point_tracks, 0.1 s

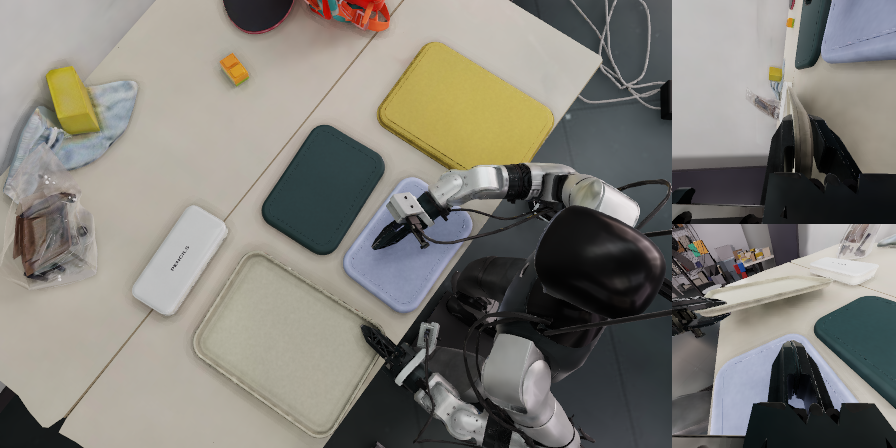R 76 38 1176, -78 60 18, -49 -77 41, 0. L 55 186 1134, -71 -64 31, 24 21 95, 16. Camera 1217, 0 -24 -97
0: (431.4, 204.8, 1.154)
1: (380.8, 249.0, 1.171)
2: (375.1, 240.4, 1.180)
10: (418.5, 379.0, 1.096)
11: (369.3, 330.8, 1.151)
12: (365.3, 329.8, 1.117)

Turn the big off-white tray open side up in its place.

0: (430.5, 204.1, 1.151)
1: (380.0, 248.7, 1.168)
2: (374.1, 240.1, 1.176)
10: (419.2, 377.9, 1.098)
11: (369.3, 330.9, 1.151)
12: (367.2, 329.4, 1.132)
